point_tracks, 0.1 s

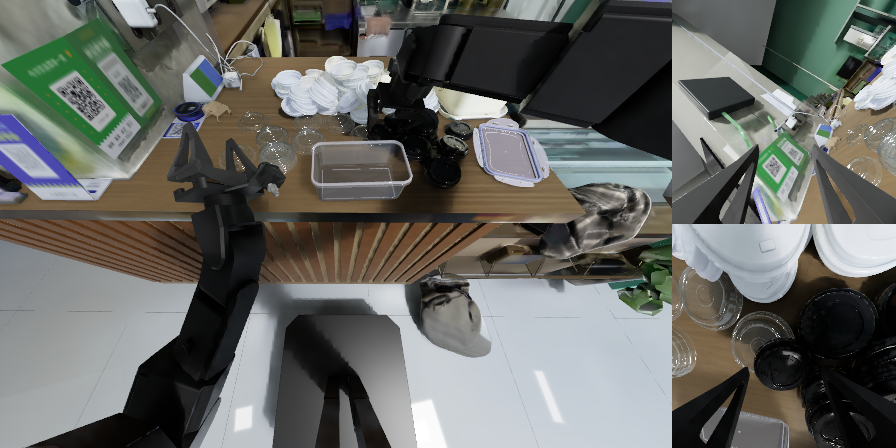R 127 -251 490, -18 29 94, 98 -2 19, 83. L -187 -127 284, -24 -97 3, 39 -7 92, 60. Base. Camera 338, -1 -50 -87
0: (409.7, 81.5, 0.377)
1: (365.7, 126.0, 0.480)
2: (402.8, 129.2, 0.500)
10: (230.0, 217.1, 0.281)
11: (235.4, 148.0, 0.321)
12: (182.2, 129.6, 0.247)
base: (0.000, 0.000, 0.000)

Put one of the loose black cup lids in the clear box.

0: (408.4, 83.8, 0.381)
1: (364.8, 127.4, 0.484)
2: (402.0, 130.6, 0.504)
10: (229.9, 217.1, 0.281)
11: (235.5, 148.1, 0.321)
12: (182.2, 129.6, 0.247)
